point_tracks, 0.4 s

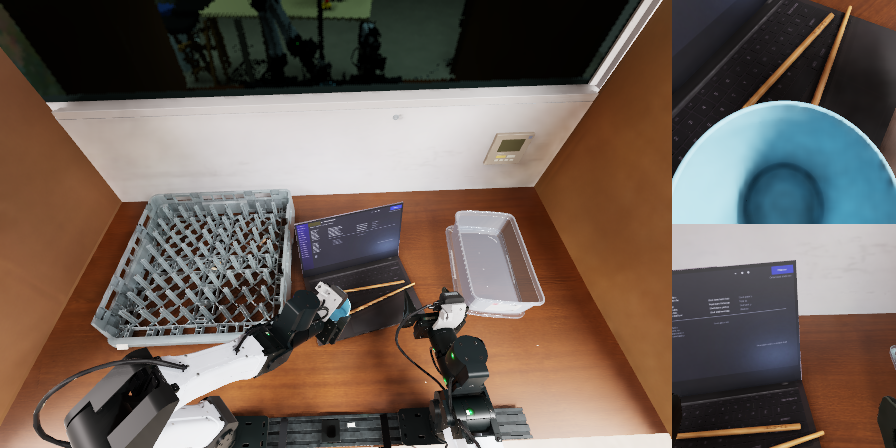R 213 167 712, -14 -72 68, 99 -7 13, 93. L 0 221 780, 56 -8 82, 72 53 -44, 75. Camera 852, -2 -62 -78
0: (445.9, 344.8, 0.630)
1: (403.1, 297.0, 0.704)
2: (448.4, 292.2, 0.719)
10: (306.1, 325.8, 0.681)
11: (349.5, 321.7, 0.759)
12: (323.0, 297.5, 0.801)

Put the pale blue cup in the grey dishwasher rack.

0: (445.9, 344.8, 0.630)
1: (403.1, 296.9, 0.704)
2: (448.4, 292.1, 0.719)
10: (305.3, 325.8, 0.677)
11: (346.9, 318.6, 0.758)
12: (324.2, 298.3, 0.793)
